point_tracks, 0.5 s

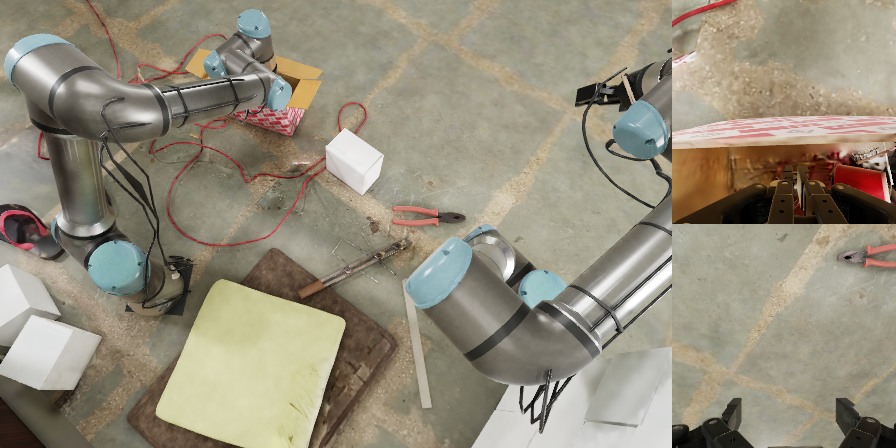R 552 -252 857, 2 -10 100, -99 -10 1, 88. L -200 -369 1271, 0 37 93, -93 -34 13, 8. Camera 1099, 1 -38 -93
0: (640.2, 91.3, 0.738)
1: (624.2, 106.9, 0.857)
2: (573.1, 101.8, 0.857)
10: (265.7, 78.4, 1.160)
11: (267.7, 104.2, 1.273)
12: (275.7, 106.8, 1.269)

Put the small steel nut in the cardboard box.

10: (266.6, 83.8, 1.181)
11: (269.5, 109.1, 1.293)
12: (275.3, 111.0, 1.291)
